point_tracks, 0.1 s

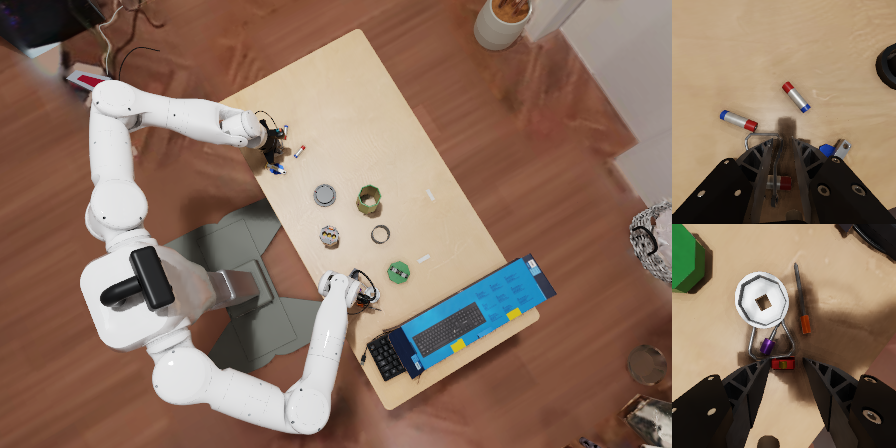R 43 224 1376, 15 21 97, -40 91 -13, 40. L -193 -258 1431, 33 6 94, 23 96 -14, 21. Camera 1407, 0 -14 -99
0: (344.1, 290.0, 1.260)
1: (352.7, 283.6, 1.380)
2: (345.4, 300.5, 1.373)
10: (261.9, 140.0, 1.318)
11: (280.7, 154.3, 1.428)
12: (278.2, 143.0, 1.434)

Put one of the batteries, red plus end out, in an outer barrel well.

0: (344.0, 290.7, 1.259)
1: (352.6, 284.6, 1.379)
2: (345.6, 301.0, 1.371)
10: (262.2, 140.6, 1.320)
11: (280.9, 154.6, 1.430)
12: (278.4, 143.6, 1.436)
